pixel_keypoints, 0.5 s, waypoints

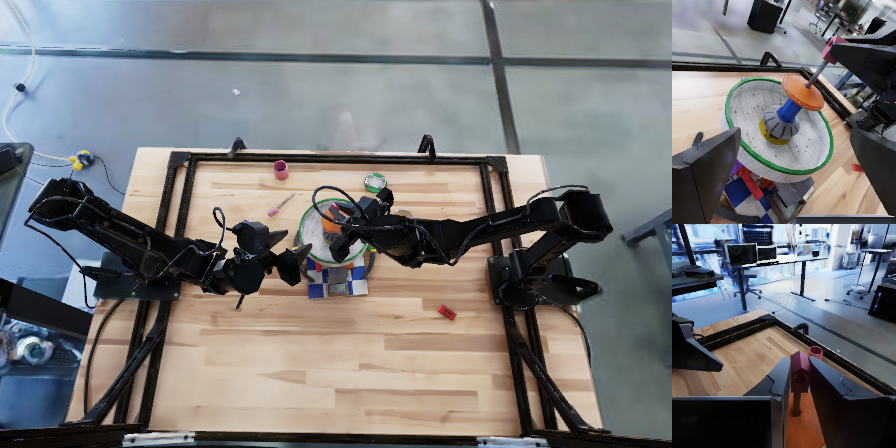R 0 -32 859, -74 -46 49, 65 -69 33, 12. L -89 37 874, 72 -39 57, 69 33 -64, 79. Camera 1024, 1 -42 -91

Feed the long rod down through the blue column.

R544520511497485512503476507 L413561500475538497445514503
